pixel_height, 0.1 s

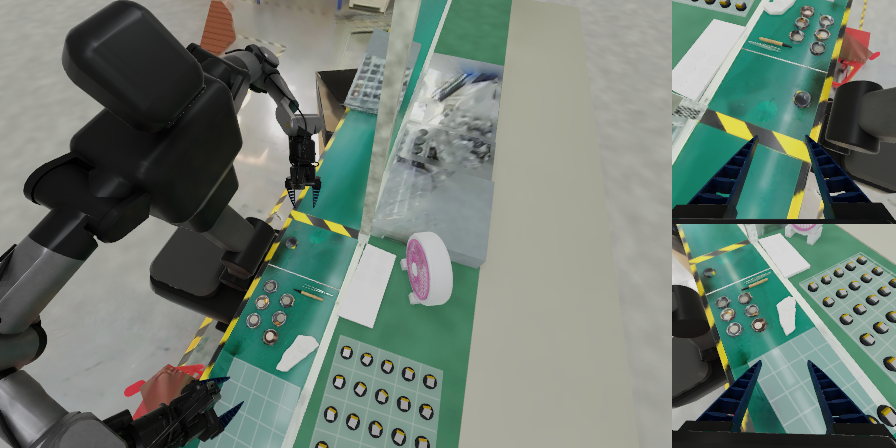R -262 817 -10, 50 77 41, 64 0 -77, 65. L -117 850 581, 0 79 -61, -100 1 1, 65. Camera 962, 0 86 51, 100 0 0

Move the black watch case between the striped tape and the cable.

done
